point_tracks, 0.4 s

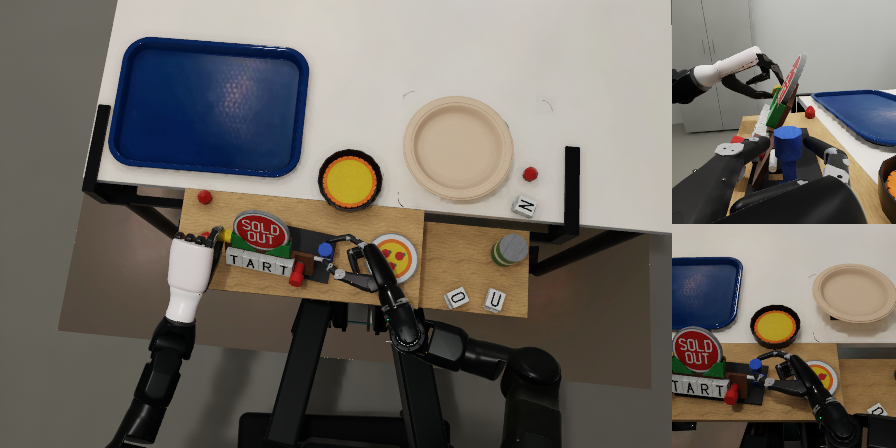R -16 56 1158, -97 -21 6, 22 -95 24, 32, tips 0 100 182, 1 145 181, -8 100 123, -30 101 120, -51 110 120. L -224 21 1163, 41 -57 71, 12 -74 -66, 24, tips 12 108 184, 12 148 184, 14 106 127, 37 110 123, 59 116 121. Camera 1233, 0 -22 -98
0: (388.3, 266.0, 1.151)
1: (324.7, 265.4, 1.152)
2: (330.7, 239.9, 1.164)
3: (0.000, 0.100, 0.182)
4: (0.001, 0.145, 0.181)
5: (-0.008, 0.100, 0.123)
6: (-0.030, 0.101, 0.120)
7: (-0.051, 0.110, 0.120)
10: (184.5, 273.3, 1.077)
11: (220.9, 226.5, 1.149)
12: (221.0, 242.9, 1.177)
13: (0.012, 0.108, 0.184)
14: (0.012, 0.148, 0.184)
15: (0.014, 0.106, 0.127)
16: (0.037, 0.110, 0.123)
17: (0.059, 0.116, 0.121)

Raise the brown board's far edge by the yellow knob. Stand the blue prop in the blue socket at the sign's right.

0: (412.4, 268.1, 1.144)
1: (348.1, 267.7, 1.147)
2: (355.0, 239.7, 1.160)
3: (0.000, 0.101, 0.182)
4: (0.001, 0.144, 0.180)
10: (186.5, 262.7, 1.073)
11: (223.5, 224.3, 1.158)
12: (223.0, 235.3, 1.173)
